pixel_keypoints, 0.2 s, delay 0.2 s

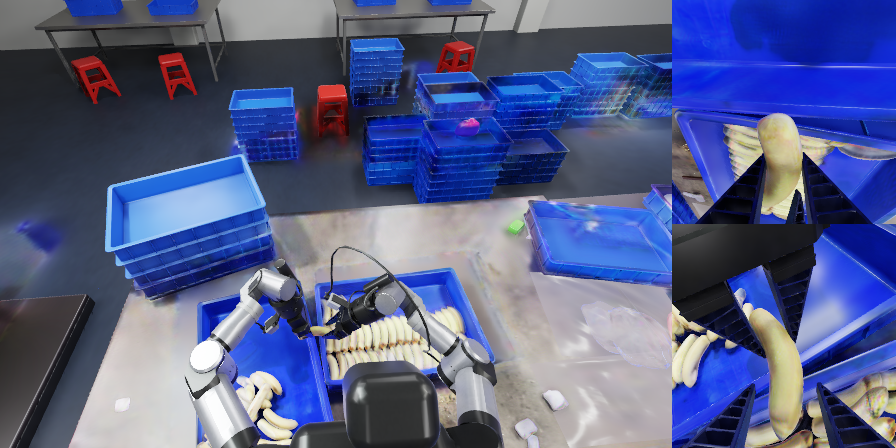R -34 358 1155, -76 46 46, 19 -51 84, 54. L -87 367 1161, 29 71 64, -24 -59 77, 31. Camera 1253, -1 -70 -71

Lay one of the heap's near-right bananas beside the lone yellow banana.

R515642505487665519488654490 L462632500473654494475667506
